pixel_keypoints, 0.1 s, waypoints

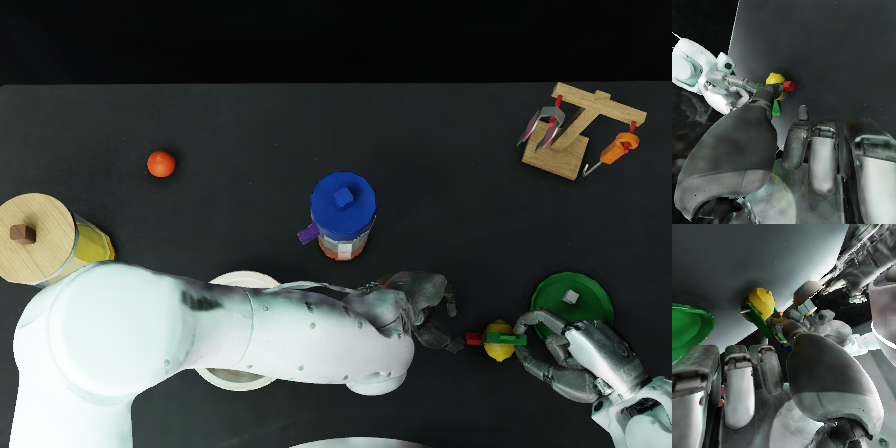R 261 168 875, -78 -1 62, -19 96 -22, 10, tips -46 -83 194, -46 -103 195, -26 -72 102, -8 -80 92, 10 -87 83. L 169 151 890, 51 55 66, -5 -74 67, 41, tips -48 72 195, -47 122 194, -23 77 100, -6 82 91, 13 89 80. Camera 951, 0 -24 -97

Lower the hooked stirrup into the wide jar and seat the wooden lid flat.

R768691500682664499680685501t500500500i500501500r500500500 L578594499610625501618682497t500500500i500500500r500500500
